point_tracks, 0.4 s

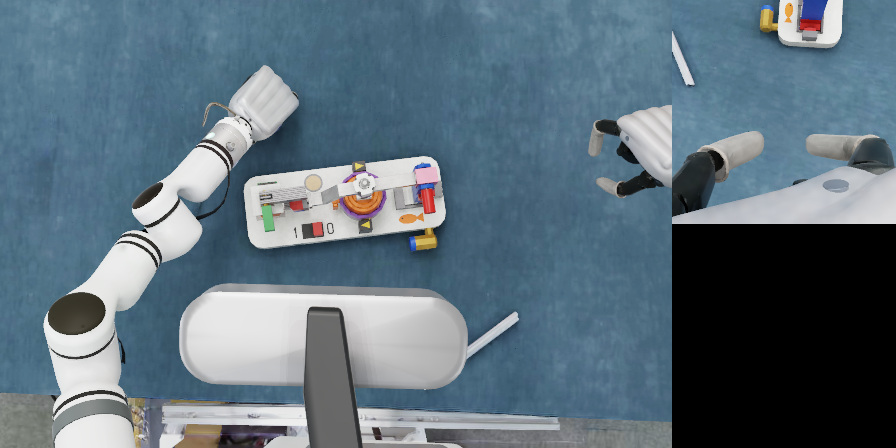R 346 -75 924, -49 24 84, -19 -97 16, 30, tips -2 93 126, -16 119 151, -14 79 81, -30 80 71, -46 83 61. L -113 -170 1144, -1 15 99, 64 -76 12, 43, tips 1 86 130, 20 125 149, 18 80 82, 34 81 71, 54 79 71. Camera 1120, 0 -15 -99
0: (681.6, 135.8, 0.823)
1: (603.8, 184.9, 0.920)
2: (594.4, 148.9, 0.928)
3: (-0.002, 0.093, 0.126)
4: (-0.016, 0.119, 0.151)
5: (-0.014, 0.079, 0.081)
6: (-0.030, 0.080, 0.071)
7: (-0.046, 0.083, 0.061)
10: (259.1, 95.5, 1.026)
11: (279.1, 105.6, 1.148)
12: (254.1, 134.1, 1.140)
13: (0.001, 0.086, 0.130)
14: (0.020, 0.125, 0.149)
15: (0.018, 0.080, 0.082)
16: (0.034, 0.081, 0.071)
17: (0.054, 0.079, 0.071)

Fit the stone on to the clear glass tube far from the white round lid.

0: (681.5, 135.8, 0.823)
1: (604.3, 186.5, 0.920)
2: (594.0, 147.5, 0.928)
10: (258.8, 94.9, 1.025)
11: (270.0, 115.2, 1.145)
12: (262.0, 124.2, 1.143)
13: (0.000, 0.090, 0.124)
14: (0.020, 0.117, 0.147)
